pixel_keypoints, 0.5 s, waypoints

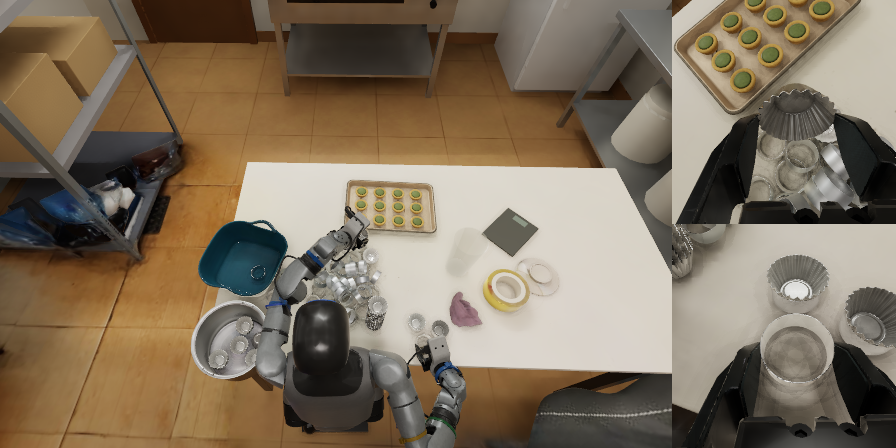R 265 358 1083, -22 -36 91, 96 -25 14, 48. L 75 32 1139, 49 -13 86, 68 68 -28, 51. Camera 1123, -1 -56 -83

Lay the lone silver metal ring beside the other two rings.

R608728497577690498601679499 L506525500531525501517505499
